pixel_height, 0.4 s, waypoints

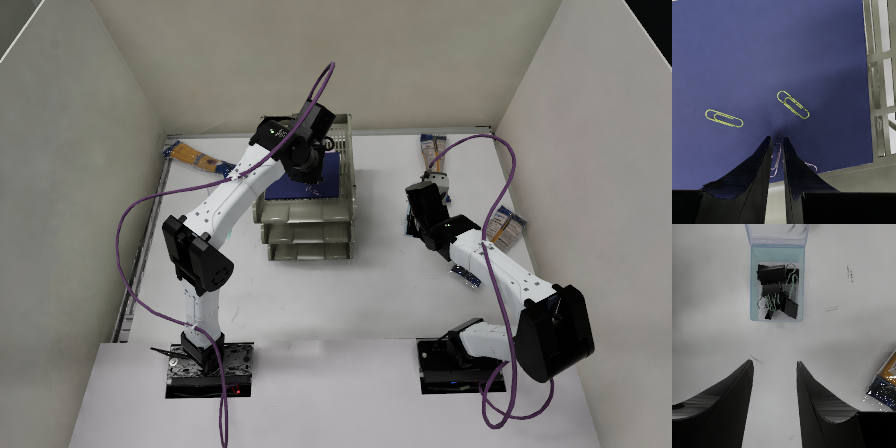R 212 827 481, 12 69 72, 99 -1 -15, 29. L -67 718 546, 10 84 54, 98 0 -19, 7. Camera 968, -1 86 50, 100 1 0

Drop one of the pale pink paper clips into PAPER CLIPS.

R421223141500500500499 L307165297512498491495
